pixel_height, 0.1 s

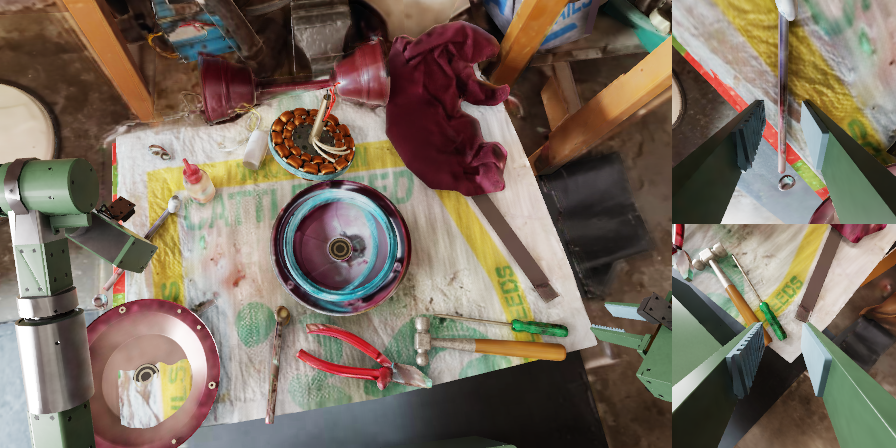R 387 614 92, -34 90 27, 62 0 78, 33. L -288 710 222, 8 99 12, 86 -1 -50, 33. Camera 743, 4 94 34, 100 -4 0

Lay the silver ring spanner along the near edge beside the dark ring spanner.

R612322128500500500501 L136246020500500500499
